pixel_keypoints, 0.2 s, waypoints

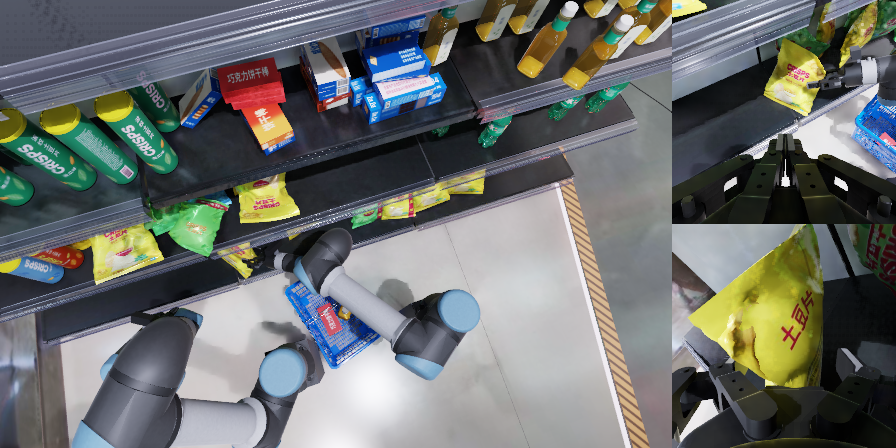R -377 135 1643, -89 -13 43, 44 -48 76, 80. L -531 292 1237, 13 -32 94, 98 19 -7, 1. Camera 1894, 0 -32 -95

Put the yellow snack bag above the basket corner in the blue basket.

R437553500409552507419540493 L319664500342632500338631500
